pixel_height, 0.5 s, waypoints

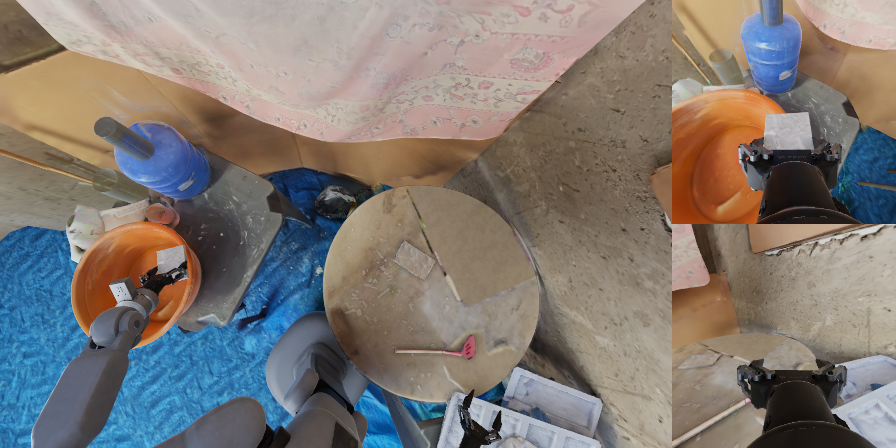R 484 982 -405, 58 27 77, 79 5 -61, 102. L -558 941 30, -10 83 55, 98 0 19, 93. Camera 1198, -1 98 17, 100 1 0

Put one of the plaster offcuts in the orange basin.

R487400215500500500500 L168265256500499500459
